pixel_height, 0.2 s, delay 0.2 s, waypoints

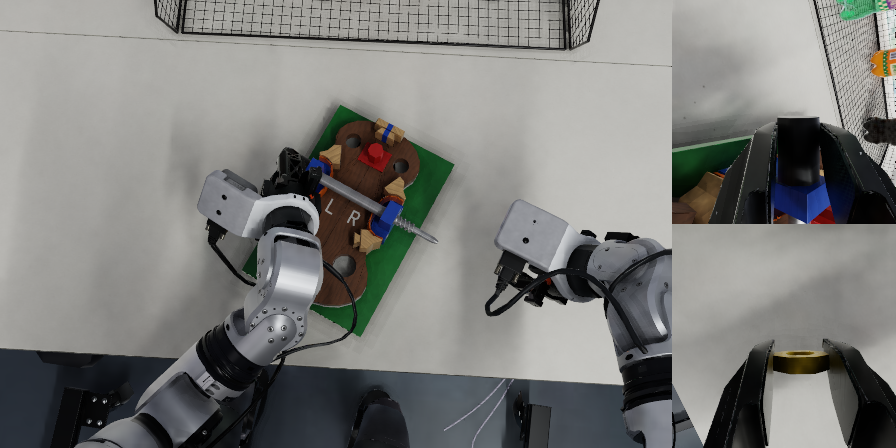R 189 752 134, -44 87 22, 46 0 89, 28. L -54 743 242, -7 59 80, 36 -74 57, 22. Camera 823, 0 97 23, 100 0 0

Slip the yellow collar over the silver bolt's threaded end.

R470251089501500501489 L286164081500500500488
